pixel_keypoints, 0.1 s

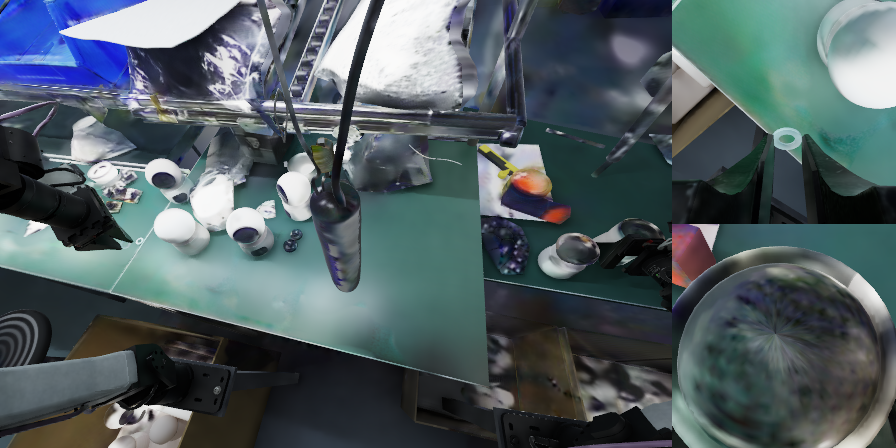R 703 54 639, 10 -63 77, 99 3 -11, 82. L -439 32 519, -9 25 96, 80 -56 22, 19. Camera 695, -11 -51 -86

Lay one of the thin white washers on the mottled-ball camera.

R842586427780523435808524442 L231502500292519497279529503
